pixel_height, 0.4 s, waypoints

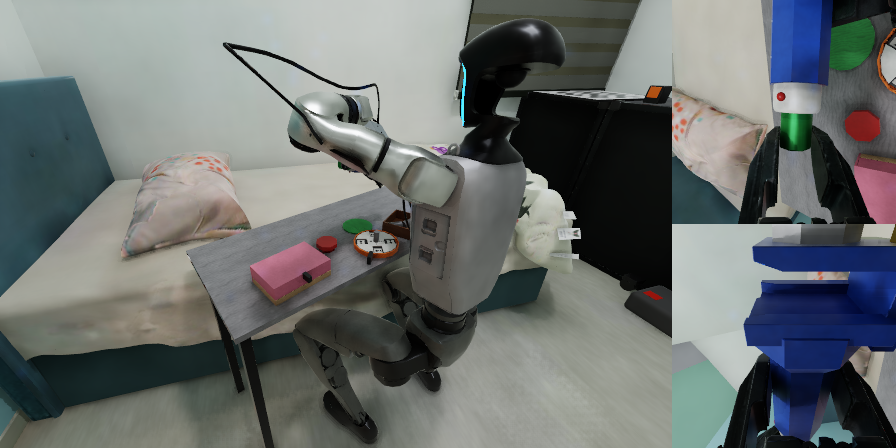R 89 264 816, -65 3 76, -15 97 -17, 40. L 18 238 746, -7 78 62, 39 60 -70, 23. Camera 563, 0 49 87, 100 0 0

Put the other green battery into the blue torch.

R367165298500500500460 L344163324500500500477
